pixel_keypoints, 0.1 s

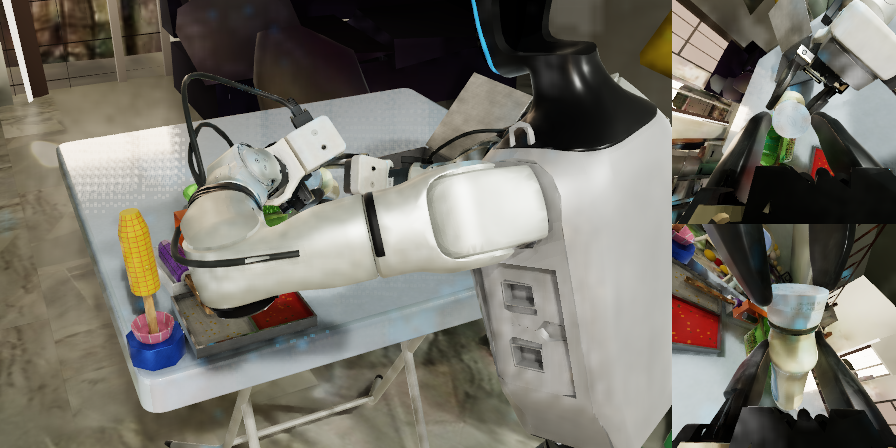R -33 -51 1001, -97 -3 23, 5 -99 9, 44. L -38 -57 941, 34 -4 94, 53 83 -16, 41. Camera 571, 0 -87 -48

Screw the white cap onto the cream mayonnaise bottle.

R566445498474454498474431495 L424421501472442503467420496
